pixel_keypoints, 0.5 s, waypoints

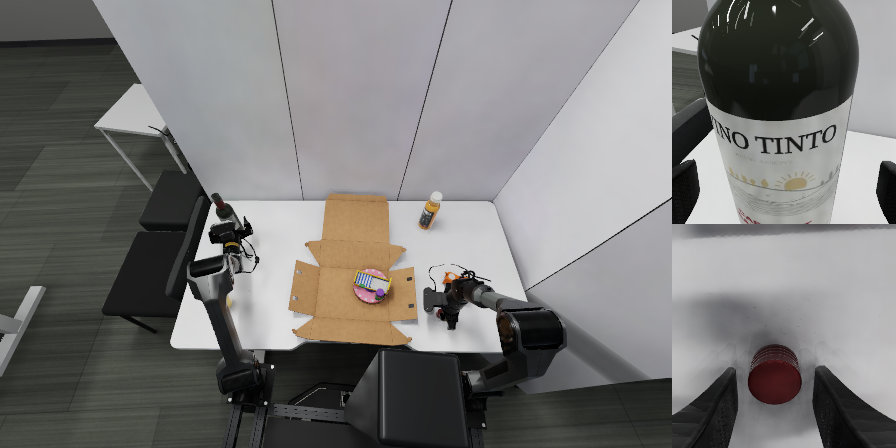R 355 293 992, 1 54 84, 13 -83 53, 41. L -396 -3 1127, -27 -64 72, 96 -24 15, 99. Camera 1022, -1 -55 -84

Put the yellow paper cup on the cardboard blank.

R629601455612634460613603464 L389544441407506456370520446
